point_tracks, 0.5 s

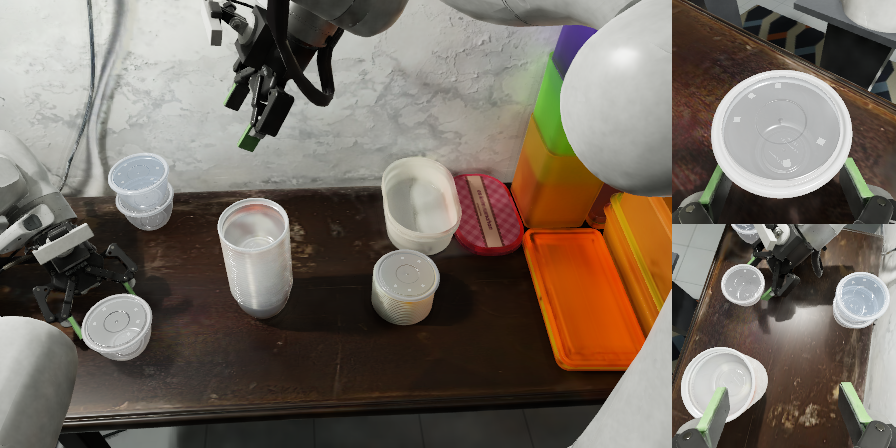R -141 -135 817, -54 68 49, -32 -71 63, 91. L -358 156 925, 55 84 5, -73 51 -46, 91. Camera 829, 1 -67 -74
0: (278.0, 58.1, 0.759)
1: (245.2, 152.8, 0.782)
2: (228.6, 105.7, 0.853)
10: (69.5, 259.0, 0.919)
11: (79.9, 342.1, 0.900)
12: (142.8, 301.8, 0.950)

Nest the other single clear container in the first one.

0: (277.8, 58.3, 0.758)
1: (244.9, 152.8, 0.782)
2: (228.4, 105.8, 0.852)
10: (76.8, 265.8, 0.917)
11: (87.3, 349.3, 0.900)
12: (149.8, 308.6, 0.951)
